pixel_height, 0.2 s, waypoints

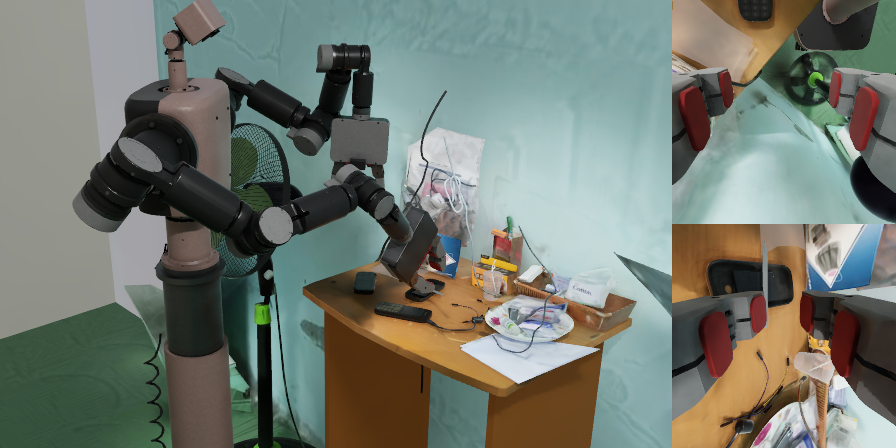R 234 785 1782, 35 66 67, 52 -73 45, 40. L 52 706 2000, -4 100 2, -99 -4 14, 106. Camera 842, 0 34 94, 100 0 0

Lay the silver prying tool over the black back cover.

R433272074500500499516 L356216136500500500499
